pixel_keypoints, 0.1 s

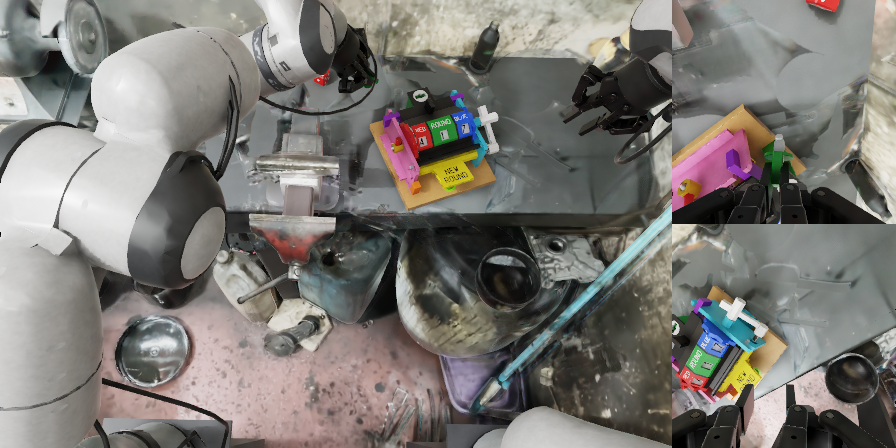R 408 -172 793, -26 24 94, 78 62 6, 30. L 65 -297 961, 48 17 86, 20 -98 8, 9. Camera 922, 1 -39 -92

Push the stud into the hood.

R769275551706312548728346543 L515242510546273503545288503
